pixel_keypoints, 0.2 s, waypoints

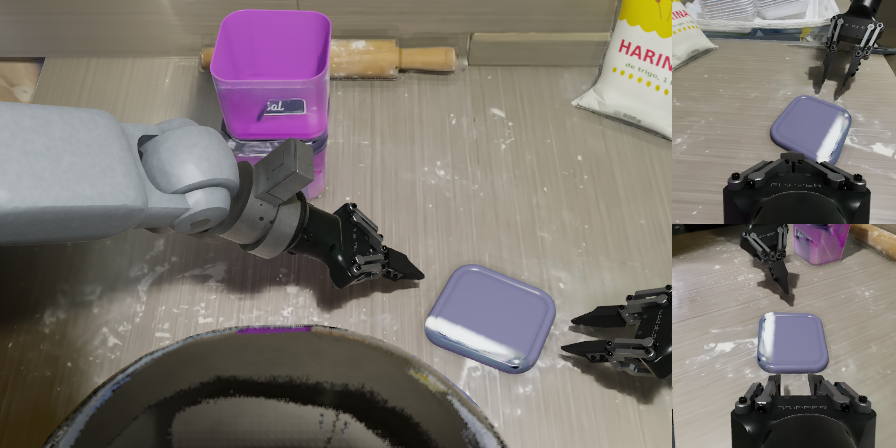R 251 116 899, -64 13 76, 45 -73 51, 33. L 90 56 941, 79 33 52, 5 81 -58, 0. Camera 845, -2 -58 -82

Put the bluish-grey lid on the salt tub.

R845661502730697503745637502 L498529506586589504584566504
